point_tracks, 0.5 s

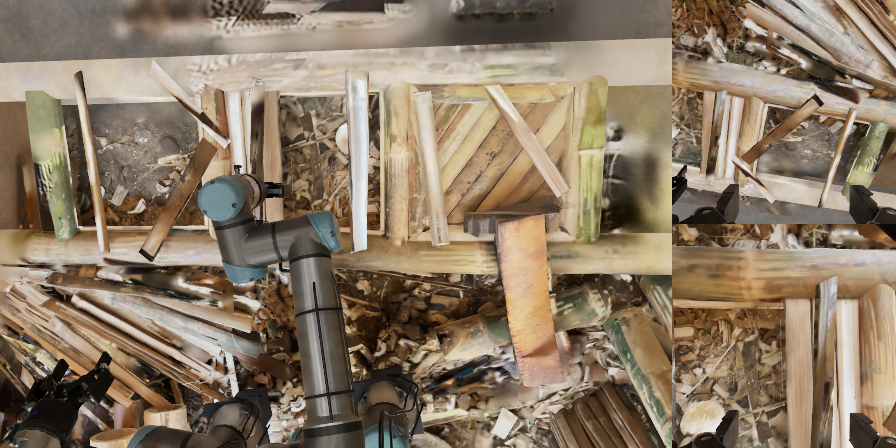R -170 -84 1176, 9 -14 99, -100 -3 9, 87. L -475 256 966, 4 -56 83, -97 19 17, 87. Camera 1446, -15 10 -98
0: (248.9, 191.3, 1.058)
1: (285.3, 188.2, 1.171)
2: (239.9, 187.0, 1.181)
10: (55.4, 413.2, 0.867)
11: (61.8, 362.5, 0.975)
12: (111.5, 354.2, 0.957)

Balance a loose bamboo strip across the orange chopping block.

0: (226.7, 192.6, 1.145)
1: (265.2, 191.8, 1.255)
2: (223.9, 189.3, 1.271)
